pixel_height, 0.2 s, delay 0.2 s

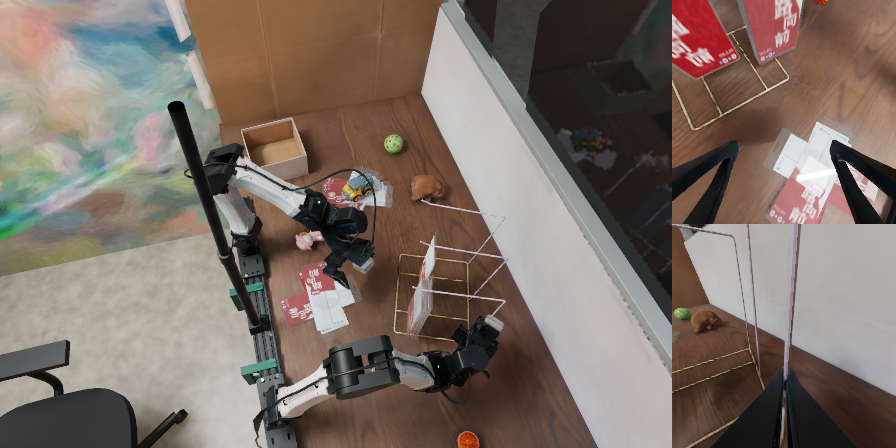R 384 1092 388, 60 16 78, 79 1 -61, 3. L 57 1106 522, 44 79 -43, -65 -5 -76, 91. Camera 1240, 0 85 52, 100 0 0

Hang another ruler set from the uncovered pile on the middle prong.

R488320149500500500497 L345282115524531516501
